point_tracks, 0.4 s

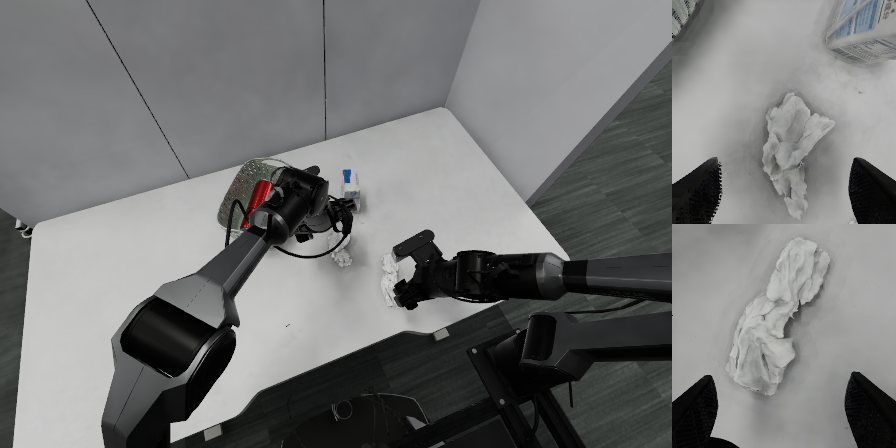R 157 122 666, -20 22 95, 84 -46 28, 67. L -20 5 694, 14 25 96, 93 -38 -4, 69. Camera 717, 0 -50 -87
0: (442.2, 279.8, 0.552)
1: (395.4, 294.2, 0.654)
2: (428.5, 272.5, 0.679)
10: (315.1, 210.0, 0.579)
11: (345.7, 218.6, 0.692)
12: (307.3, 234.3, 0.696)

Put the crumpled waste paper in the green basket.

0: (442.3, 279.8, 0.552)
1: (395.5, 294.2, 0.654)
2: (428.4, 272.5, 0.679)
10: (330.8, 225.9, 0.590)
11: (356.7, 234.5, 0.704)
12: (316.6, 239.8, 0.710)
